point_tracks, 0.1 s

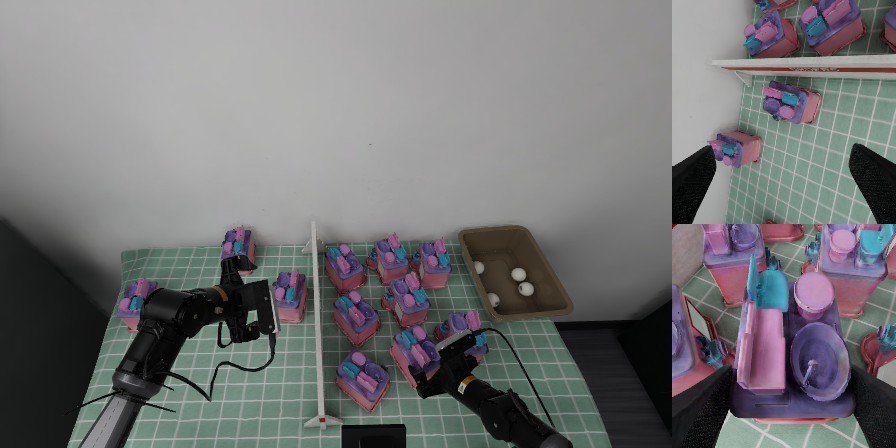R 209 314 796, -34 -2 94, 88 -35 31, 77. L -159 139 685, 26 9 96, 19 97 -14, 99. Camera 919, -1 -66 -75
0: (463.8, 386.4, 0.683)
1: (410.4, 372.3, 0.781)
2: (444.7, 352.2, 0.810)
10: (219.6, 303.1, 0.569)
11: (259.7, 326.1, 0.676)
12: (250.3, 265.1, 0.693)

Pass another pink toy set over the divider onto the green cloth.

0: (459.9, 389.3, 0.700)
1: (411.4, 370.8, 0.801)
2: (439.5, 355.3, 0.824)
10: (218.9, 304.6, 0.571)
11: (258.3, 328.5, 0.677)
12: (249.3, 267.2, 0.695)
